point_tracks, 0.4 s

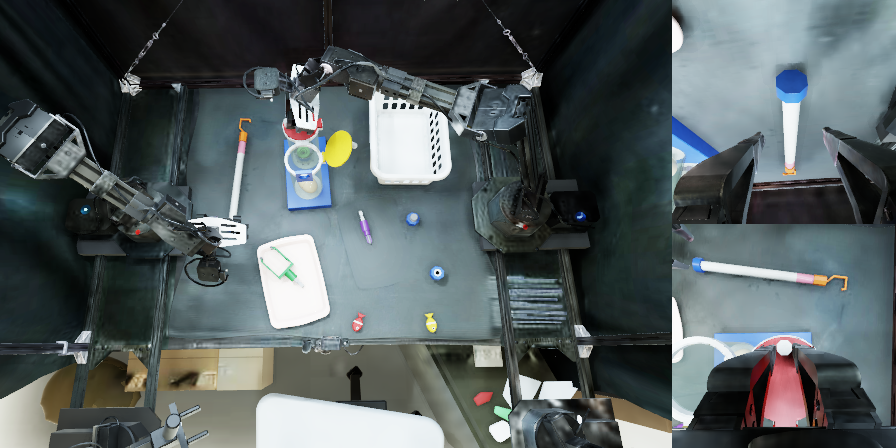R -109 -235 925, -47 29 83, -7 -95 29, 14. L -273 -9 998, 1 -16 99, -100 -5 1, 46. Camera 1021, 0 -29 -96
0: (310.8, 93.1, 0.825)
1: (289.2, 128.7, 0.920)
2: (288.6, 115.8, 0.930)
10: (210.8, 228.8, 0.879)
11: (213.1, 219.7, 0.998)
12: (239.6, 221.0, 0.997)

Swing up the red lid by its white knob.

0: (309.9, 91.1, 0.813)
1: (286.6, 125.0, 0.908)
2: (286.1, 115.6, 0.915)
10: (210.8, 228.9, 0.879)
11: (213.2, 219.7, 0.998)
12: (239.5, 221.0, 0.997)
